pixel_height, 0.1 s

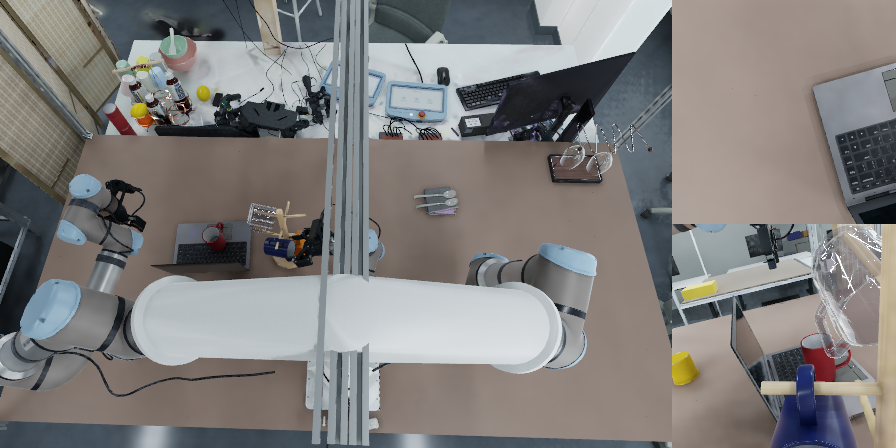R -185 1434 560, -90 43 8, 18 19 96, 88. L -745 1388 626, -1 100 4, 98 2 -22, 88. Camera 1634, -1 91 42, 100 1 0

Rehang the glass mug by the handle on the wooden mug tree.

R292248205 L155223275501460483500
